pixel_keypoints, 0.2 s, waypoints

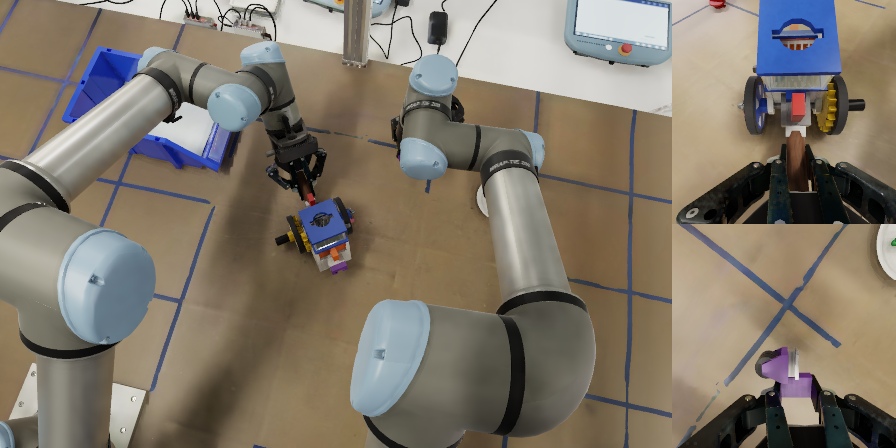R 158 -146 1001, -1 31 95, 42 86 -28, 34. L -66 -70 978, 23 77 59, -92 37 -12, 23. Camera 972, 0 -31 -95

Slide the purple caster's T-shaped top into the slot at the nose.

R578366500566398496571413504 L458381501468454502476450499
